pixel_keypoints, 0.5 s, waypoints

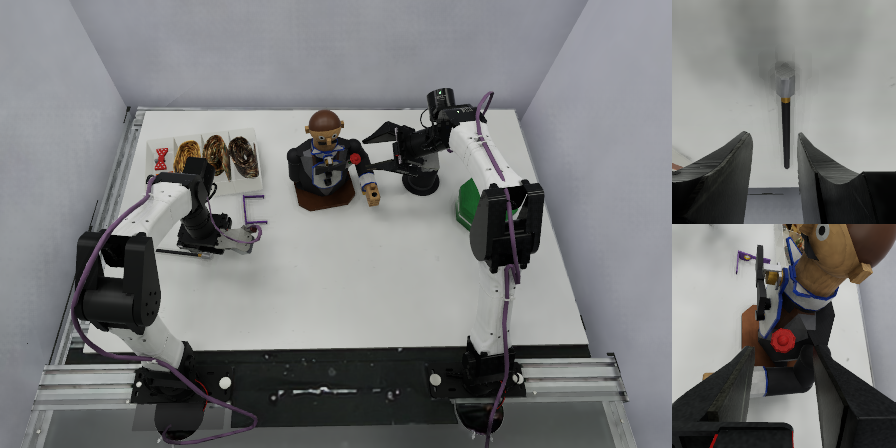R 82 -160 997, -74 17 65, -10 -98 14, 53. L -320 46 1011, 1 47 88, -13 88 -46, 33. Camera 962, 3 -50 -87

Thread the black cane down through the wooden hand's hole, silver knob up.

R580373500537417500534375499 L344493497357546496363520495
